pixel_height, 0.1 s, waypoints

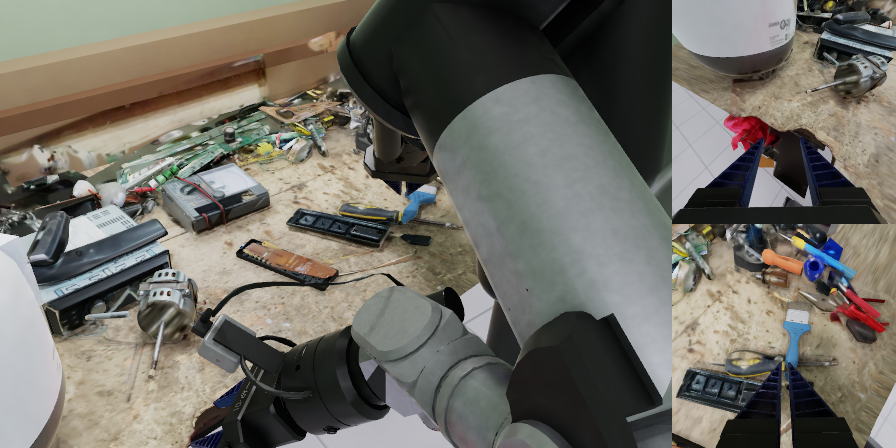R 116 566 882, 10 81 57, 98 0 -18, 11. L -143 577 422, -78 59 22, 28 1 96, 55. Camera 637, 0 59 81, 100 0 0

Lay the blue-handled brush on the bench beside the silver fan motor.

R413183062501511500561 L209422059500500500501
